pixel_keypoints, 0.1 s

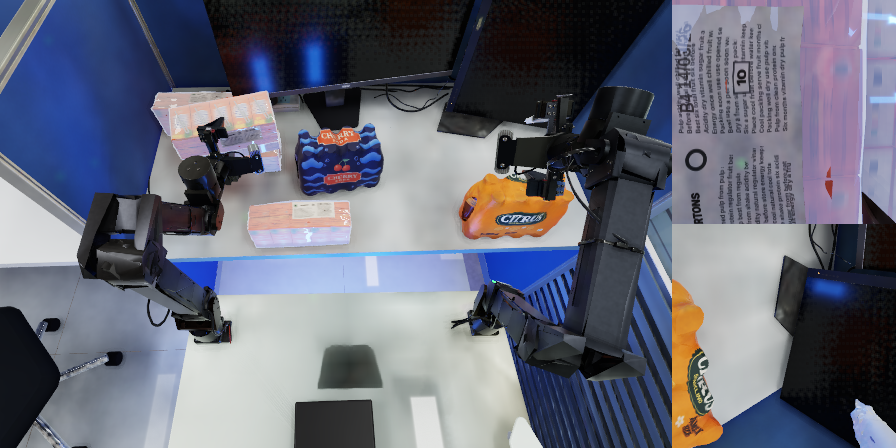R 365 -143 670, -3 -27 96, -3 -96 -28, 88. L -260 -208 852, 8 -84 53, 1 54 84, 86. Camera 828, 1 -47 -88

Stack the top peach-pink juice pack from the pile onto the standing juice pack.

R737394500691429500698341500 L379425502397391504385339496
